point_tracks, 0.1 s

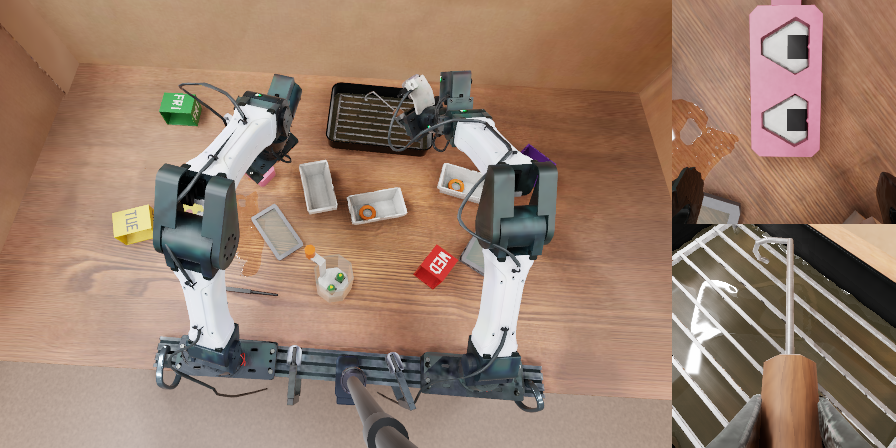R 169 -262 946, -44 -29 85, 80 -55 23, 25. L -163 -146 873, -28 15 95, 62 -72 29, 87. Camera 858, 1 -37 -93
0: (437.0, 120.5, 0.844)
1: (397.8, 122.0, 0.941)
2: (411.6, 113.1, 0.951)
10: (270.2, 141.1, 0.759)
11: (279.8, 144.1, 0.889)
12: (247.8, 175.8, 0.858)

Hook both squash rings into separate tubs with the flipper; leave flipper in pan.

0: (438.8, 122.1, 0.851)
1: (402.4, 120.4, 0.949)
2: (408.4, 116.3, 0.953)
10: (270.1, 141.1, 0.759)
11: (279.7, 144.1, 0.889)
12: (247.8, 175.7, 0.858)
